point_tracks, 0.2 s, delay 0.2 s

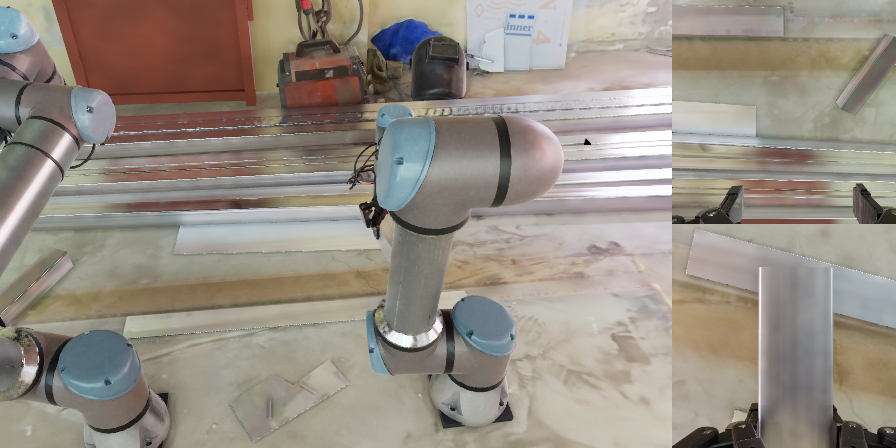R 121 17 1364, 0 76 65, -94 23 -26, 52. L -495 -157 1098, -7 38 92, -99 7 -10, 87. Camera 1000, 0 -77 -64
0: (390.0, 190.7, 1.286)
1: (400.6, 227.5, 1.373)
2: (373.1, 234.4, 1.354)
10: (53.7, 106.0, 0.987)
11: (48.7, 143.6, 1.093)
12: (106.9, 140.4, 1.103)

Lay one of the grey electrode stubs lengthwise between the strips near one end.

0: (441.7, 220.6, 1.234)
1: (442.0, 262.8, 1.306)
2: (429.0, 258.9, 1.316)
